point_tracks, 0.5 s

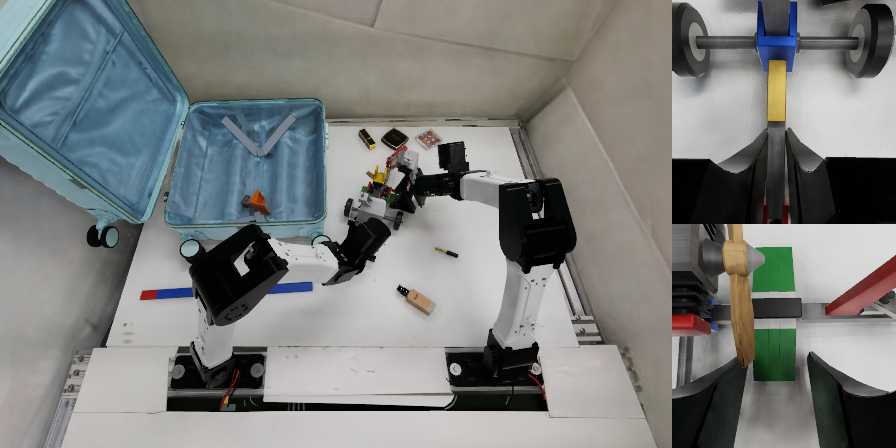R 167 -74 990, -82 3 58, 32 -81 49, 50. L 78 36 933, 27 -41 87, 95 28 -16, 14. Camera 850, -1 -51 -86
0: (437.1, 194.5, 0.921)
1: (392.2, 207.4, 0.972)
2: (398.1, 188.1, 1.007)
10: (355.6, 260.3, 0.828)
11: (371.6, 239.5, 0.930)
12: (359.3, 235.8, 0.936)

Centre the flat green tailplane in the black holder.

0: (437.0, 194.2, 0.921)
1: (393.3, 203.5, 0.979)
2: (397.0, 191.4, 1.001)
10: (355.5, 260.3, 0.828)
11: (369.1, 238.8, 0.931)
12: (361.9, 236.6, 0.935)
